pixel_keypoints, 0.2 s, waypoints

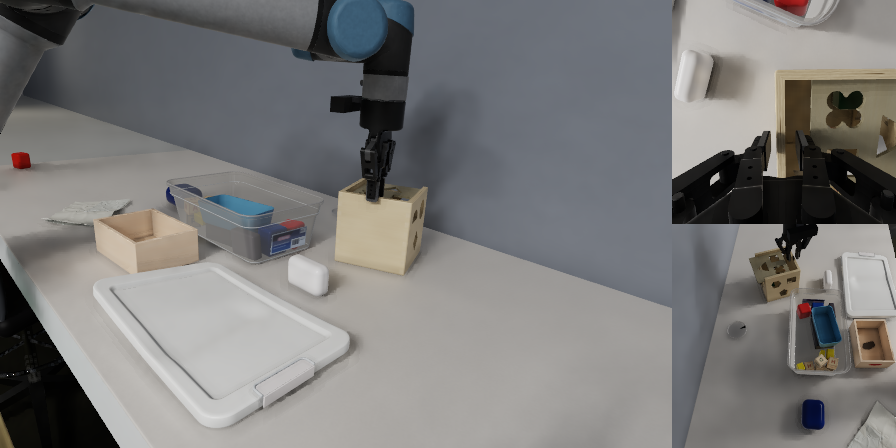R 71 -63 804, -6 95 32, 38 -28 88, 25. Camera 348, 6 -94 -32

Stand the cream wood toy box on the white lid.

R544360506534464509542457502
